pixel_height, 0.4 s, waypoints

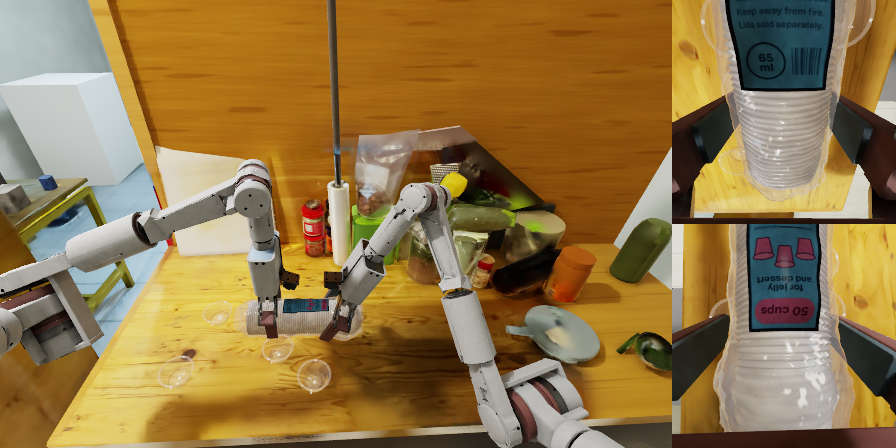R -21 520 430, -46 89 -1, -1 0 100, 77. L -121 516 430, 0 100 0, 3 0 -100, 63. Base. Camera 623, 0 55 83, 100 0 0

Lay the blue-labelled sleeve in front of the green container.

R325321104500500500480 L274321106500501501493 B500500500
